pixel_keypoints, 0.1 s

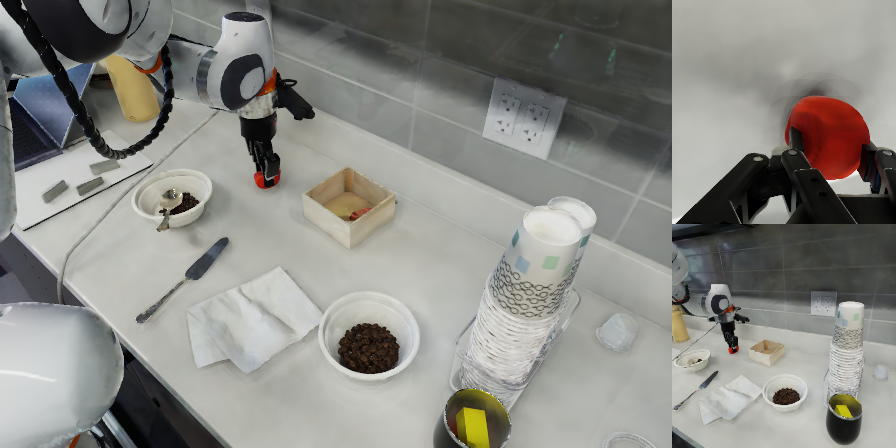R -155 -103 1080, 0 72 69, 49 60 -63, 39. Camera 695, 0 -72 -69

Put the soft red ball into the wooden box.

R421340472425409463429417485
